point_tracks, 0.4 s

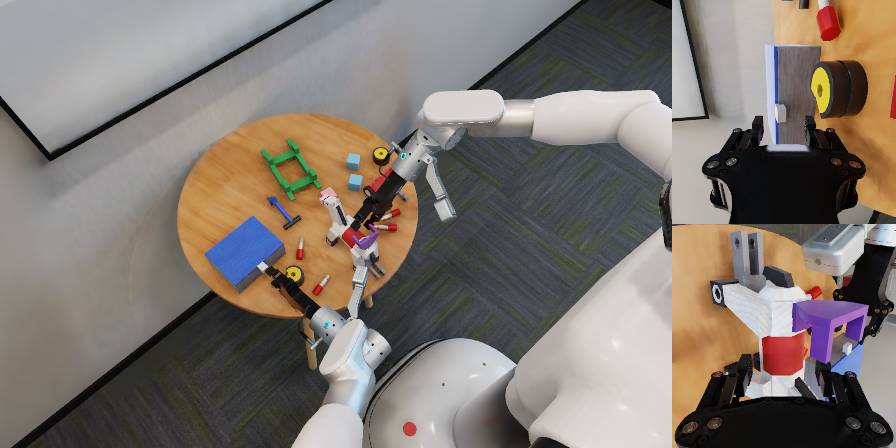R 61 -2 967, -55 75 38, -53 4 -85, 51. L -128 118 951, -70 -50 51, 14 61 78, 41. Camera 932, 0 -50 -86
0: (397.2, 179.5, 0.921)
1: (371.6, 222.3, 0.997)
2: (356.0, 223.6, 0.937)
10: (314.0, 312.7, 0.890)
11: (279.2, 286.1, 0.975)
12: (272.2, 271.7, 0.927)

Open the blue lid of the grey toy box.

0: (397.2, 179.4, 0.921)
1: (371.7, 222.3, 0.997)
2: (355.9, 223.5, 0.937)
10: (299.7, 296.4, 0.883)
11: (268.0, 274.3, 0.975)
12: (259.0, 257.5, 0.929)
